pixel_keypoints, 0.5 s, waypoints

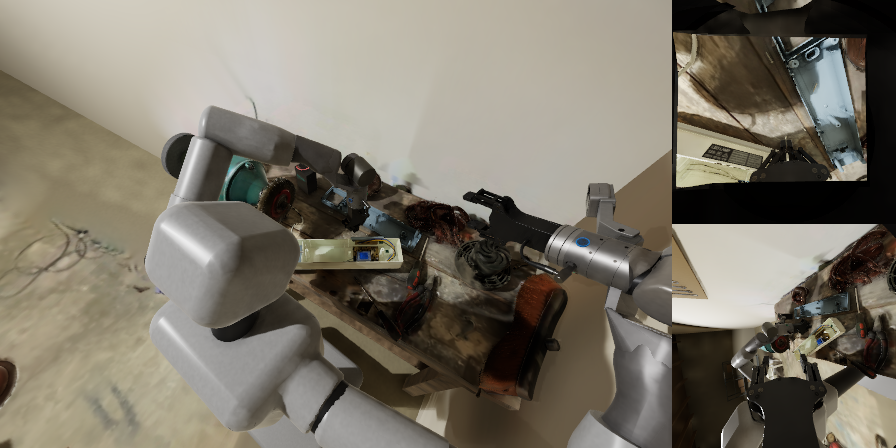R 253 -24 496, -46 -35 82, 38 75 54, 58. L 63 17 886, 4 59 81, 87 -42 27, 3. Camera 791, 0 -57 -82

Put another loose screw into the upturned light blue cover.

R707518500634453497638506503 L537469495549503480547507483
